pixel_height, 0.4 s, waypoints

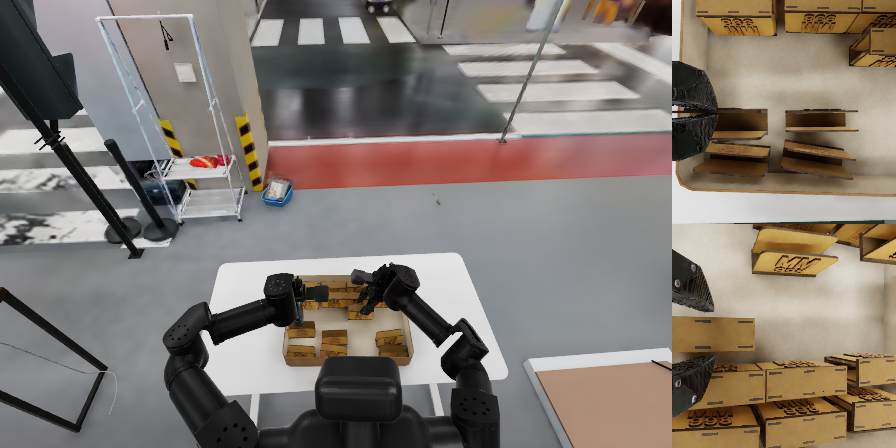R 91 1156 639, -40 92 0, 0 -1 100, 42. L -139 1088 542, 9 100 2, 3 2 -100, 3. Camera 1249, -1 72 69, 100 1 0

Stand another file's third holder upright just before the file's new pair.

R361306103499499502501 L301315191510522501497
